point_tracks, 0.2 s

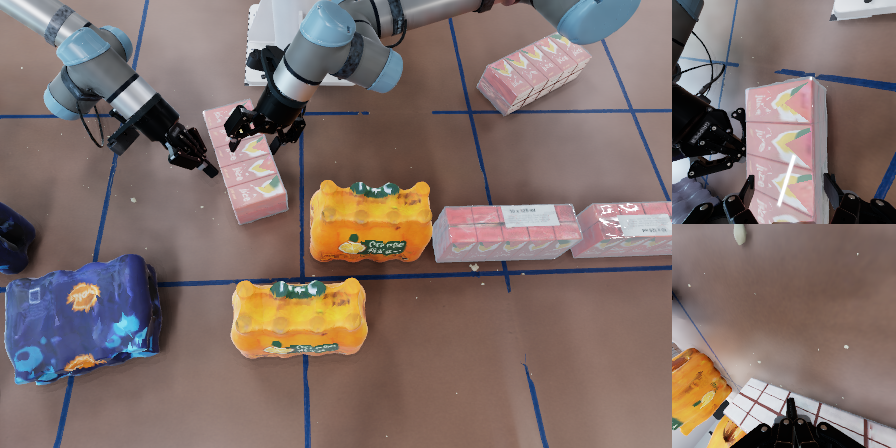R -255 -108 877, 60 64 47, -1 -58 81, 0. L -171 -148 866, -53 53 67, 77 -4 64, 88. Camera 791, 5 -42 -90
0: (164.7, 127.2, 0.821)
1: (210.1, 173.7, 0.869)
2: (212.3, 169.0, 0.885)
10: (277.6, 108.7, 0.786)
11: (274.4, 152.4, 0.901)
12: (226.7, 148.5, 0.832)

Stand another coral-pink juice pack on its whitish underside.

0: (165.8, 127.9, 0.823)
1: (211.3, 174.0, 0.871)
2: (213.6, 169.1, 0.888)
10: (269.6, 107.4, 0.774)
11: (269.8, 151.2, 0.890)
12: (220.4, 148.7, 0.825)
